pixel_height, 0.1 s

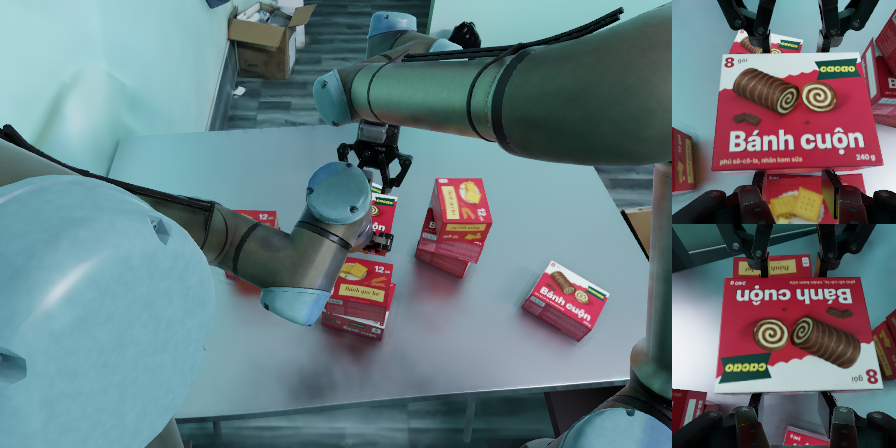R 65 714 614, -11 91 -41, -97 0 25, 48. L 33 714 501, 10 91 40, 97 0 -25, 48. Camera 884, 0 79 61, 100 0 0

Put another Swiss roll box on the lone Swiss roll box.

R368192167499504500501 L352238167501503499500
